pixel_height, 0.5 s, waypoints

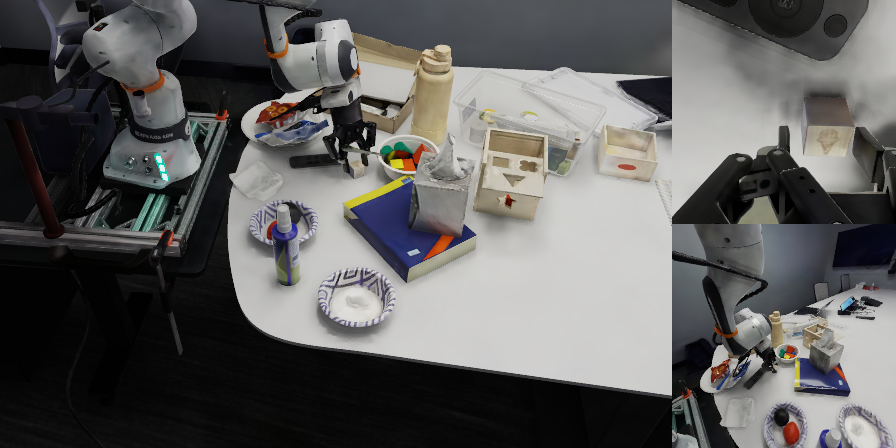R 49 938 1198, 17 93 -31, 86 1 51, 50. Camera 969, 0 69 73, 100 0 0

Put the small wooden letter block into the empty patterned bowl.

R356168020502500501501
